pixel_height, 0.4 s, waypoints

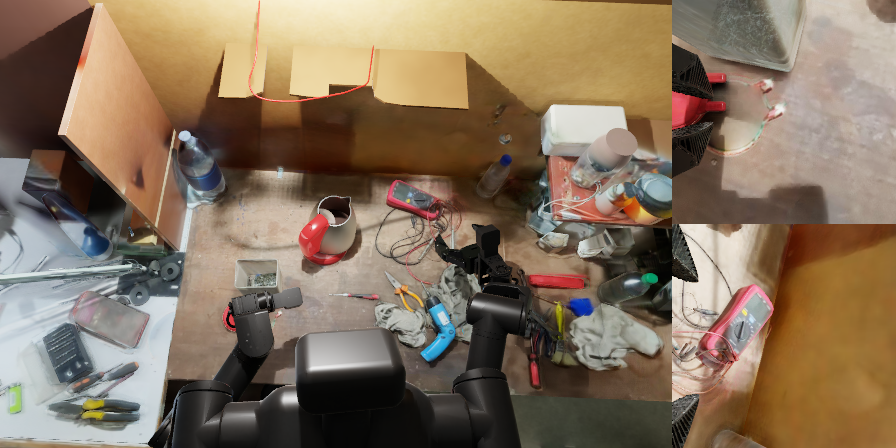R 333 1281 462, -25 57 78, 95 1 30, 95. L -216 1415 237, -9 100 5, 25 7 -97, 23. Camera 1462, 1 94 35, 100 -1 0

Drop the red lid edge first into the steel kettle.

L257318021500501499498
